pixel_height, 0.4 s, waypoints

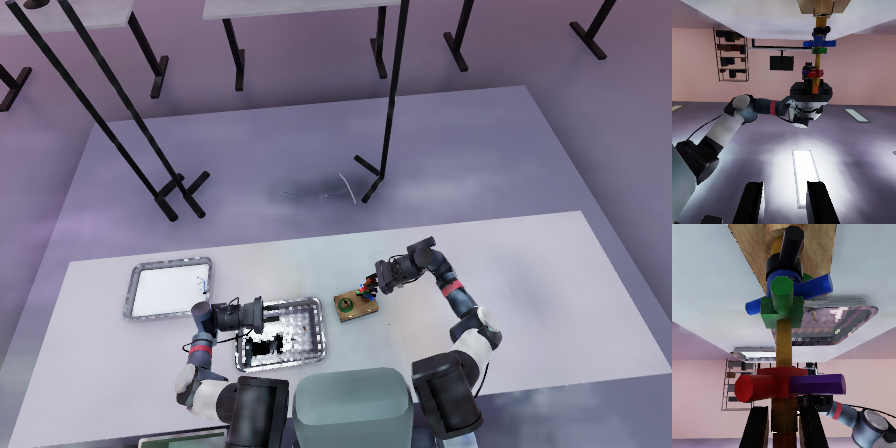R 93 1211 508, -80 60 -9, 11 0 -99, 17. L -231 1190 389, 99 2 10, -10 2 99, 24. Camera 1422, -2 85 53, 100 2 0

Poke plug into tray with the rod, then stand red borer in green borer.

R369287174499500500483 L278313232502500500501
